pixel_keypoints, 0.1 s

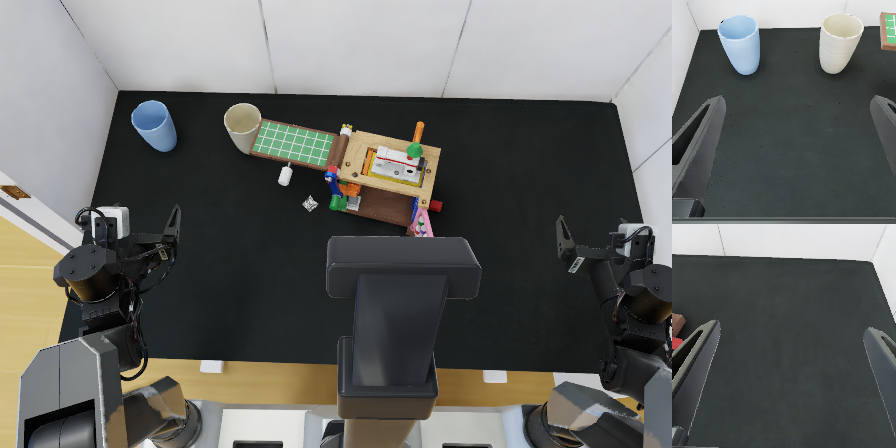R 411 2 784, 4 -77 63, 100 3 -2, 94. L -310 -20 801, 4 -77 64, 100 4 -2, 94. Camera 968, -1 -39 -92

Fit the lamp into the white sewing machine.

done
